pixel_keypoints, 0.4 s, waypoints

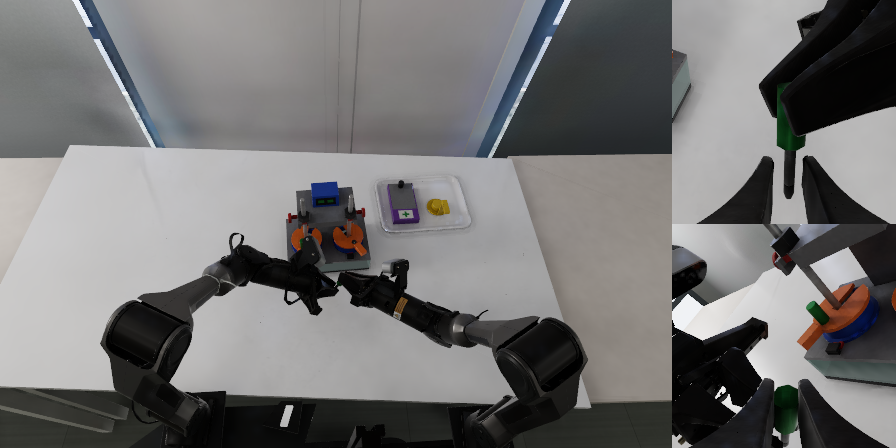R 25 119 882, -80 -36 47, 53 -6 85, 14. L -9 145 898, 77 30 56, 28 64 -72, 19. Camera 960, 1 -55 -84

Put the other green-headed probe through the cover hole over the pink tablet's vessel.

R559617500510581507514579494 L438574477486604477481581483
